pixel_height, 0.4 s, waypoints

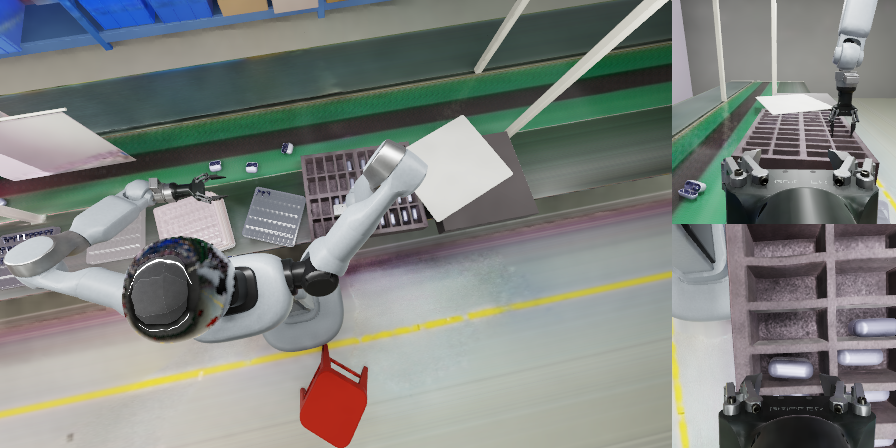R 73 1158 292, -3 100 0, -9 0 100, 67. L -443 972 398, 96 19 19, 20 -1 -98, 80. Camera 1221, 0 97 24, 100 0 0

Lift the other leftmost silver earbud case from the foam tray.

R352224045500500500501 L225186249500500500501
